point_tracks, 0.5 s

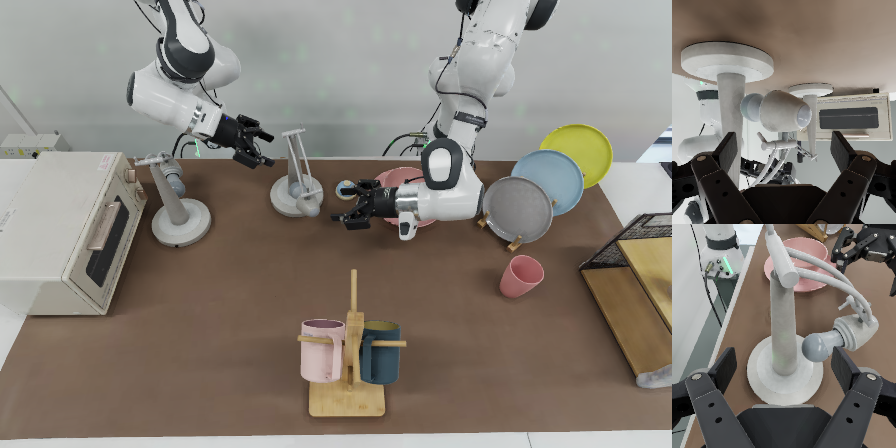R -163 -187 992, 79 28 55, 11 82 -57, 88. L 0 -50 970, -90 0 43, -28 75 -60, 87. Camera 887, 3 -59 -81
0: (229.8, 133.2, 0.926)
1: (273.0, 137.7, 1.023)
2: (273.6, 167.2, 0.962)
10: (381.2, 203.0, 0.919)
11: (330.1, 220.0, 0.938)
12: (341.8, 189.6, 1.002)

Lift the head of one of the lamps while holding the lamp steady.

0: (230.5, 131.6, 0.927)
1: (274.5, 135.9, 1.021)
2: (275.0, 164.8, 0.958)
10: (379.7, 201.7, 0.921)
11: (328.7, 219.3, 0.939)
12: (340.1, 188.8, 1.003)
